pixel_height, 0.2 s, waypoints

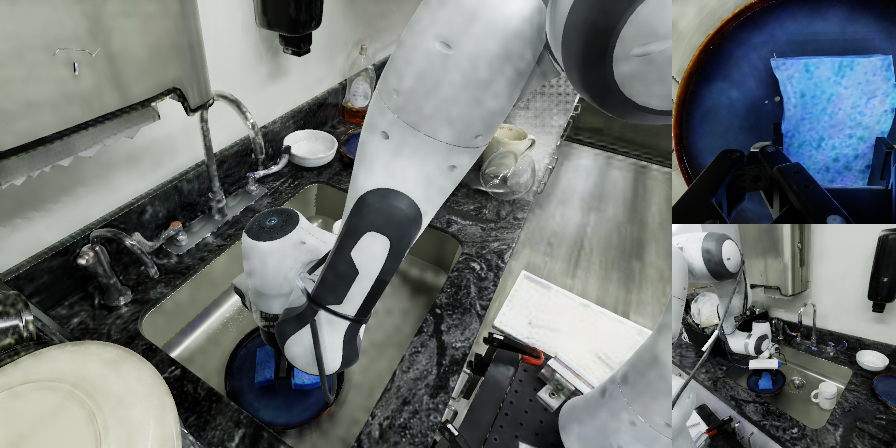R -50 664 373, 2 100 -1, 3 -1 -100, 60. Camera 693, 3 65 76, 100 -5 0

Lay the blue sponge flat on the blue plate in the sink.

R288369024501502503460
